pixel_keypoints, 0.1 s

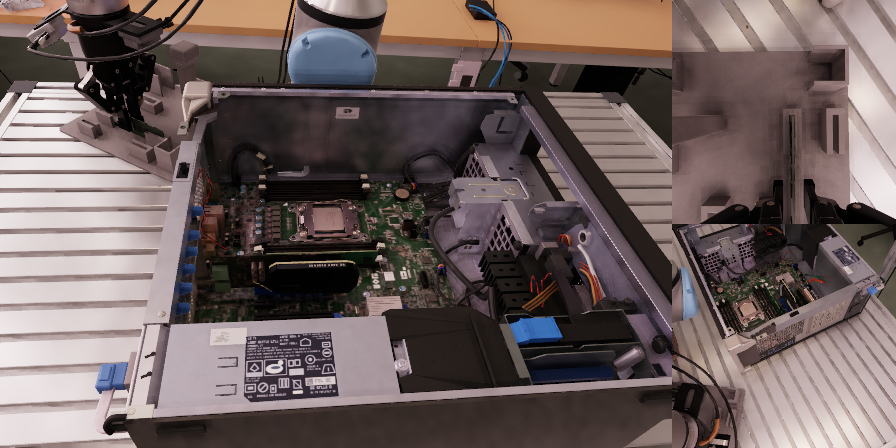R -326 -168 756, -7 70 71, -48 60 -64, 20. Camera 483, 8 -70 -71

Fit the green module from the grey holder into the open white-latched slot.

R276232500304334498287349502
